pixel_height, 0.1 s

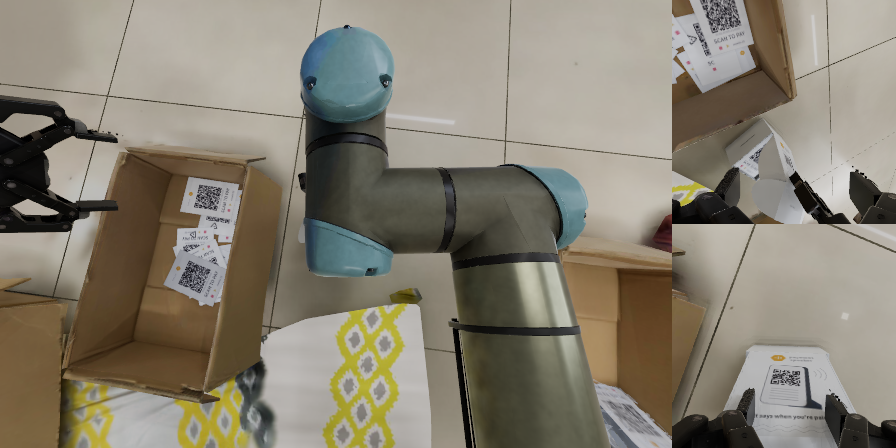R 4 492 139, 0 100 -1, 98 1 21, 60. L -299 325 115, 59 78 21, 29 -45 84, 87. Camera 711, -1 99 14, 100 1 0

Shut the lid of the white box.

R342194219500500500499 L116173385500500500501
